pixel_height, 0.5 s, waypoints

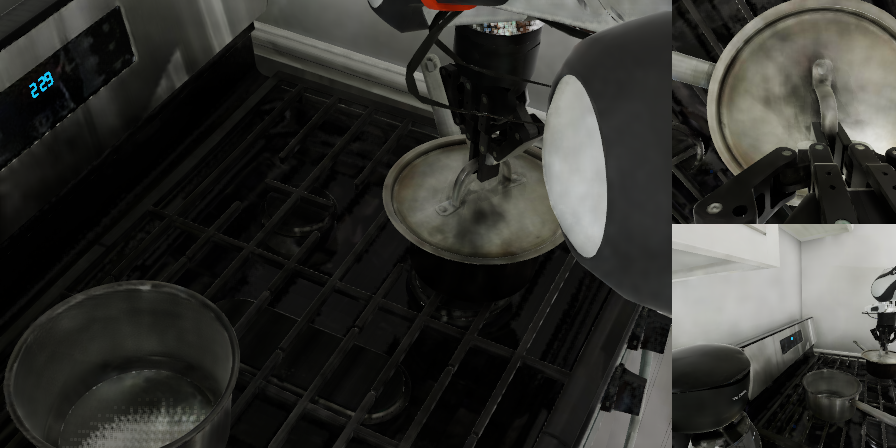R 142 633 759, 2 100 0, 49 -1 -87, 10. Camera 801, 0 68 73, 100 0 0

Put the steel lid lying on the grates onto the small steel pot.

R488177158500499502490
